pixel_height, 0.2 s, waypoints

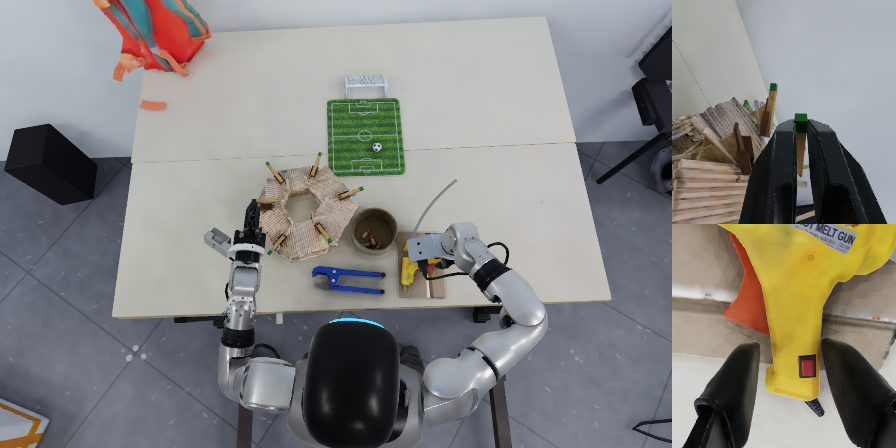R 234 975 252, -11 99 -1, -14 0 99, 35. L -171 830 325, 4 1 100, 24 -97 0, 6. Camera 998, 0 95 32, 100 0 0

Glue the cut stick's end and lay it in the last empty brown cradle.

R437257024500500500517 L248206165497496502494
